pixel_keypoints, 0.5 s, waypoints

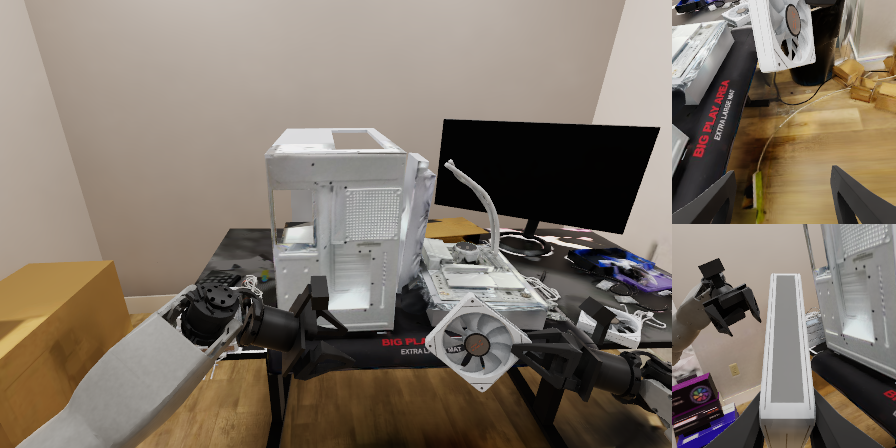R 295 197 537, -95 -24 21, 25 -12 96, 25. L 11 193 526, 88 34 34, 12 53 -84, 59. Base. Camera 572, 0 -93 -38

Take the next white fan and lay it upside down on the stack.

R732694504654687507650675462 L465651535541712488534653506 B500500500
